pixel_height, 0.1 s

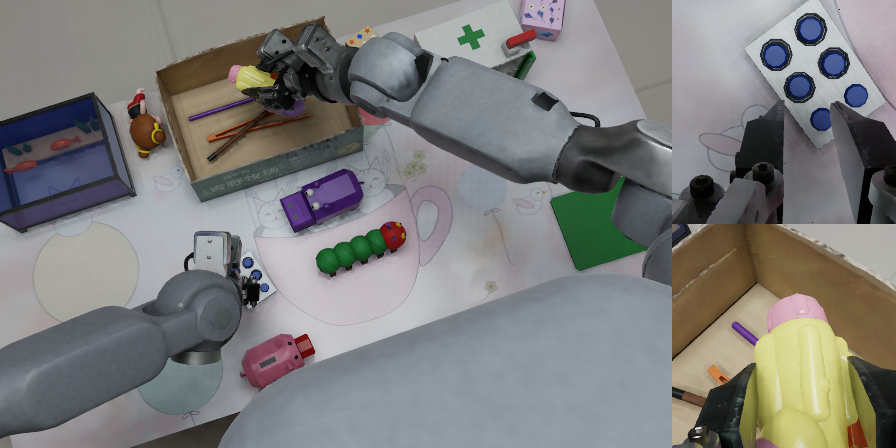R -129 1075 476, -65 70 28, 41 1 91, 42. L -152 1142 171, 2 96 27, 100 -1 -4, 22. Camera 1221, 0 97 22, 100 0 0

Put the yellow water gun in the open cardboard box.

R251086116500500500458 L238282078500500500501
